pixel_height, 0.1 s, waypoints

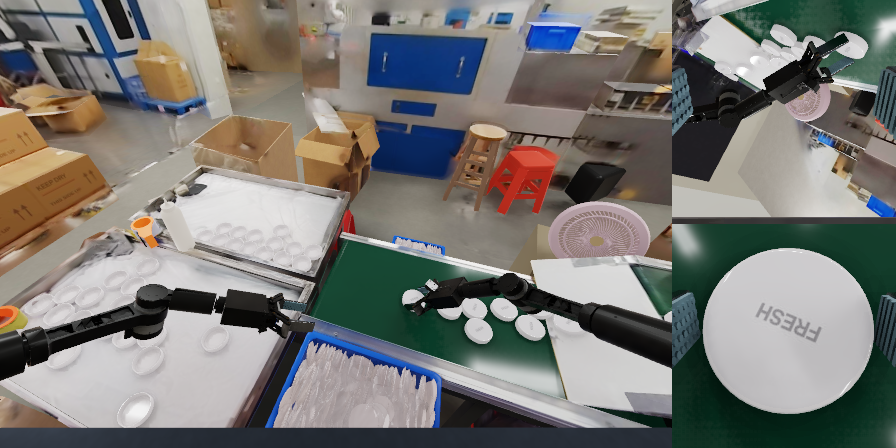R 264 827 553, -45 79 41, 67 0 74, 82. L -72 621 364, 90 42 10, -30 46 84, 84. Base. Camera 838, -1 65 76, 100 1 0

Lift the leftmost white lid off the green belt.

R413298011500500499487 L310317216500500500500 B500500499
